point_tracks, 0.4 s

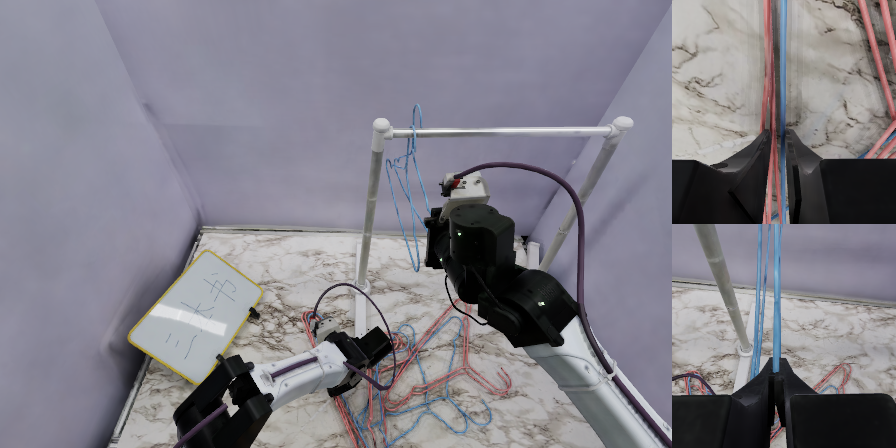R 179 19 634, -5 -49 87, 100 -8 2, 4. L -2 379 829, -21 35 91, 90 -29 32, 14. Camera 896, 1 -69 -72
0: (456.4, 274.8, 0.530)
1: (426.8, 234.8, 0.634)
2: (439.6, 233.8, 0.634)
10: (347.5, 385.9, 0.719)
11: (341.7, 378.9, 0.834)
12: (328.8, 385.2, 0.823)

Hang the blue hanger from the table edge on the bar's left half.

0: (455.5, 296.3, 0.544)
1: (429.1, 247.7, 0.641)
2: (439.7, 247.4, 0.641)
10: (349.3, 384.9, 0.720)
11: (343.5, 378.3, 0.835)
12: (330.9, 384.5, 0.824)
